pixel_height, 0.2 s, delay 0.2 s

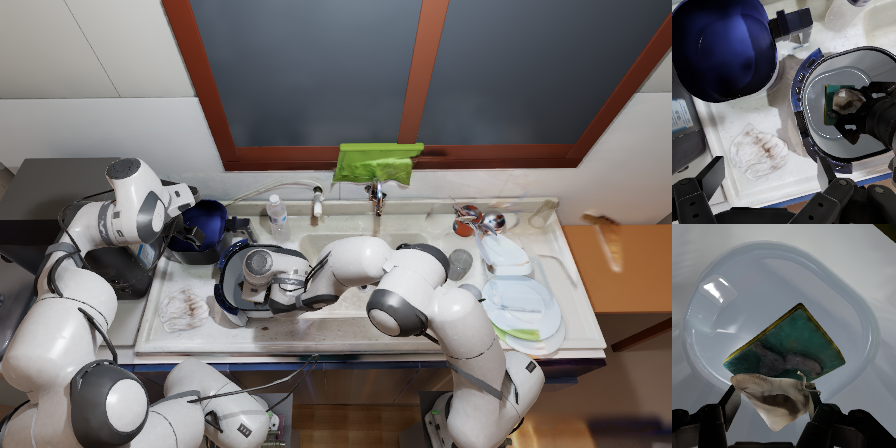R -267 1211 550, -20 94 28, -81 1 -58, 64. L -432 951 548, 2 100 7, 96 0 -27, 86. Camera 1277, 0 84 54, 100 0 0

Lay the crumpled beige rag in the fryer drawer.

R259279078499500500524 L185242326500500500499
